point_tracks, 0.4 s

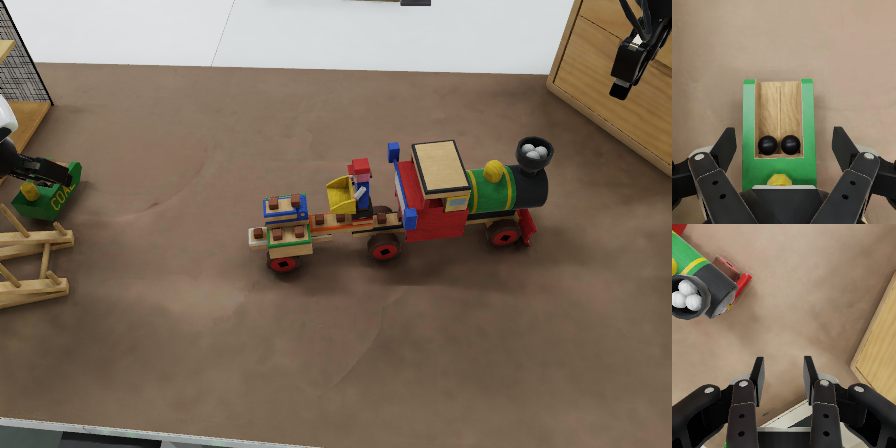R 387 -188 697, 4 61 79, 67 -60 43, 37. L -500 -79 909, 16 18 97, 97 16 -19, 84. Camera 703, -4 -61 -79
0: (668.1, -3.0, 0.602)
1: (617.2, 93.4, 0.685)
2: (635.7, 72.7, 0.709)
10: (-6.7, 157.2, 0.792)
11: (74.3, 182.6, 0.899)
12: (22.2, 174.3, 0.918)

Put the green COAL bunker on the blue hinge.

0: (668.2, -3.0, 0.602)
1: (617.2, 93.4, 0.685)
2: (635.8, 72.6, 0.709)
10: (-0.4, 164.4, 0.808)
11: (77.8, 188.5, 0.916)
12: (26.1, 179.9, 0.934)
